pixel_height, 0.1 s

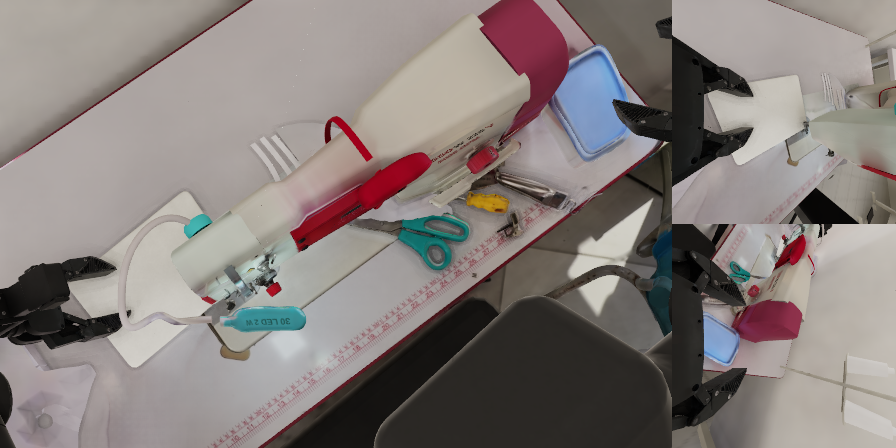R 344 878 367, -70 57 42, 51 -1 86, 108. L -304 1076 111, 57 79 24, 36 2 -93, 61. Camera 1093, 0 98 19, 100 0 0

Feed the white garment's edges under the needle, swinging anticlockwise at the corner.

L123319013501483496499
